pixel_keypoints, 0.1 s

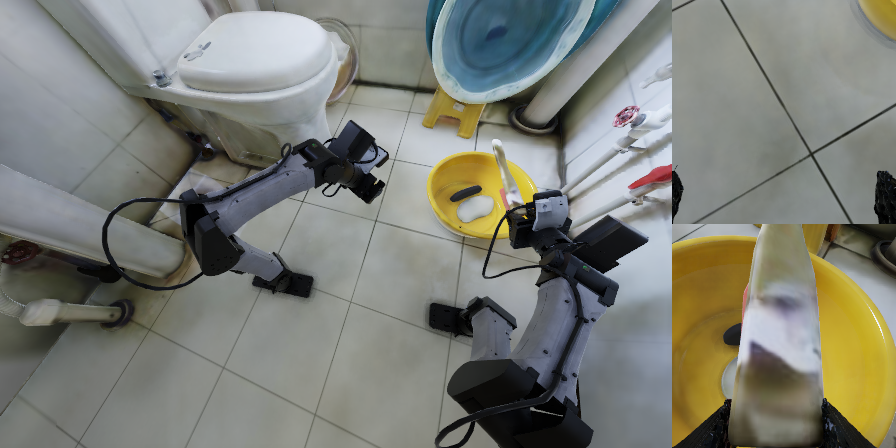R 463 -26 558, 8 -59 80, 95 -19 -23, 39. L 92 -120 640, 51 1 86, 64 66 -39, 93. Camera 734, -10 -43 -90

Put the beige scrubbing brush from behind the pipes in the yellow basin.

R694499566655479575671480592 L512426500546457497517421503
